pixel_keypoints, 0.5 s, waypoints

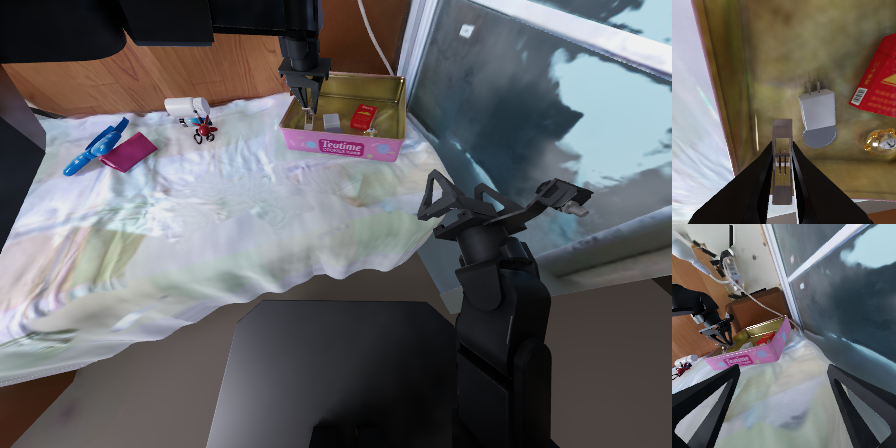R 202 -65 309, -1 -88 48, 95 15 29, 99. L -63 -290 469, 0 47 88, 99 11 -6, 19. Base. Camera 326, 0 -51 -86

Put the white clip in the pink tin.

R650544501 L469267579487350561466347562
